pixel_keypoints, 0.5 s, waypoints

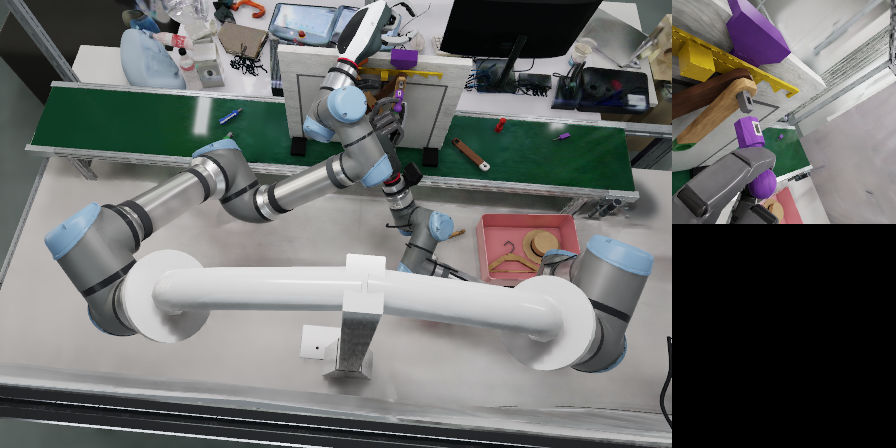R 169 -325 1278, 35 -93 10, -70 -33 -63, 13, tips -36 114 196, -34 144 197, -24 122 123, -46 121 109, -64 115 91. L 193 -494 1185, 99 -13 2, -13 -99 5, 32, tips 40 107 196, 36 153 198, 26 121 119, 47 120 105, 66 113 87. Camera 1623, 0 -40 -92

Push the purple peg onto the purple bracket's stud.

R551376498567318497562312503t500500500i500500500m500500500l500500500 L530210500576184500579219500t500500500i500500500
